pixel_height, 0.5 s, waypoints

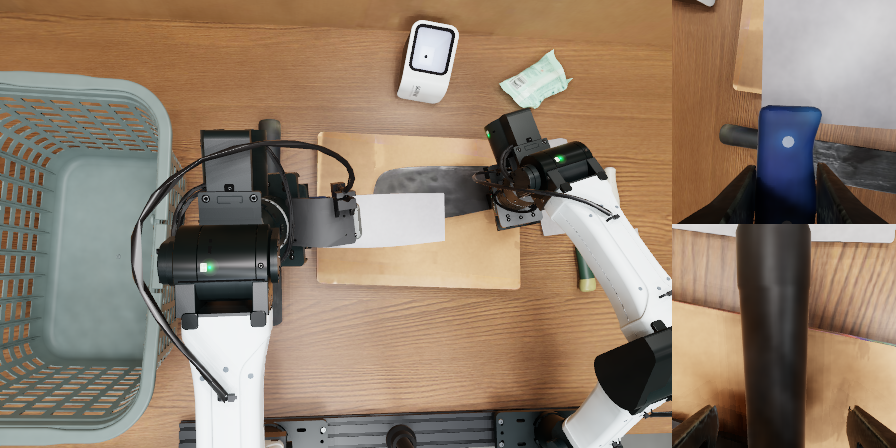R 370 774 119, 25 97 2, 18 -3 -98, 62. L 3 575 74, 33 90 29, 13 26 -96, 27. Camera 851, 9 99 9, 100 -9 0

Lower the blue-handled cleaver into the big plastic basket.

R559206147488451508506 L192195375530453495473
